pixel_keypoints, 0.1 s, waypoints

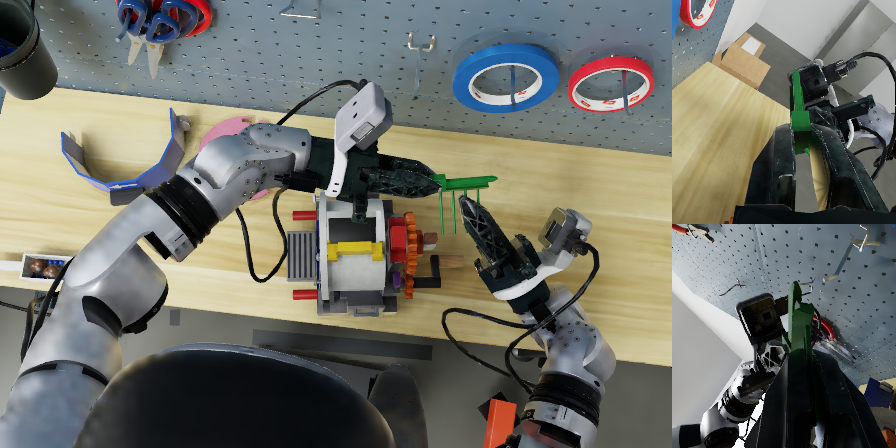R 136 -19 624, -59 -78 -19, 6 -28 96, 2. L 96 -42 612, 98 16 15, 0 70 -72, 9. Camera 811, 0 -23 -97

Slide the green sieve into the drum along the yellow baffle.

R691603501631476505628469498 L479410500594450508592431497
